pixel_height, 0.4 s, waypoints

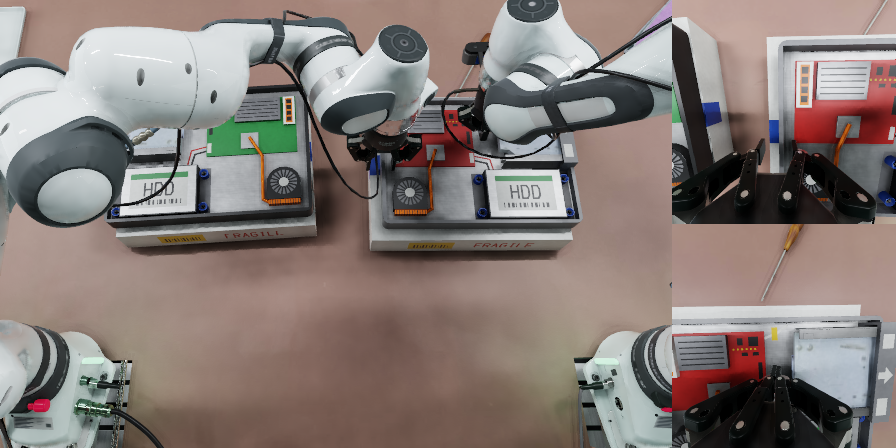R 295 941 549, 7 100 -1, 100 -7 1, 0. L 85 943 483, 0 100 -3, 100 0 0, 44. Camera 1042, 0 94 35, 100 0 0

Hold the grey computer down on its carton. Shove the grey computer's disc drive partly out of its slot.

R484134100501500500501 L382163099503499501499
